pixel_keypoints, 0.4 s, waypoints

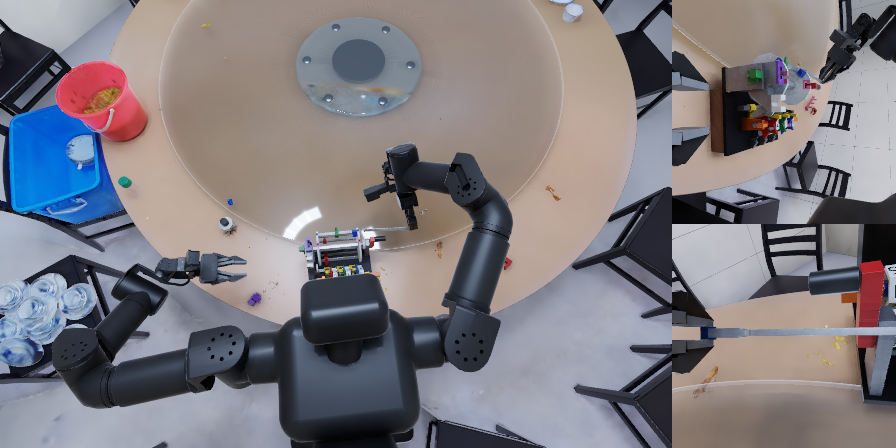R 253 1 1140, 29 85 43, -3 -44 90, 12. L -289 138 1059, 91 6 40, 9 94 -33, 33. Camera 1258, -2 -33 -94

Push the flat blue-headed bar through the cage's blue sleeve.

R565452499575502503574498494 L365568500407583499407553502
